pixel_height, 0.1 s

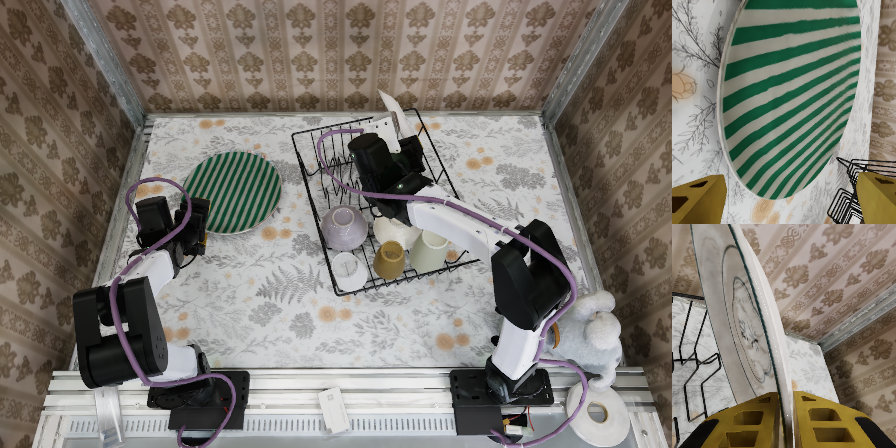R 150 742 613, 42 28 86, 76 -62 -17, 5. L -306 904 518, 18 65 74, 19 -76 62, 62. Camera 992, 0 87 49, 100 0 0

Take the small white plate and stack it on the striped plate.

R409130296511493520495 L210227114490506492502
